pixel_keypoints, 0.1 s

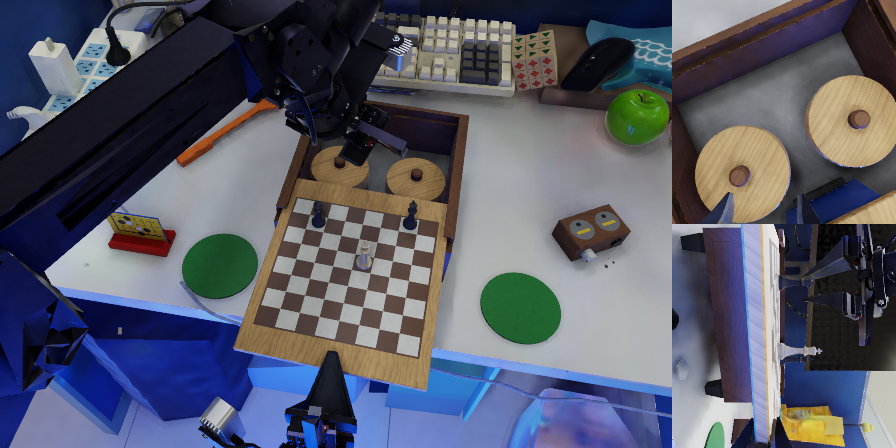R -4 133 530, 15 -80 59, 0 -59 -81, 6. L 19 -97 638, 31 17 94, 80 49 -35, 29. Camera 605, 0 -58 -82

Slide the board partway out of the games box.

R470905473493749475493737483 L481312500536387499498357501
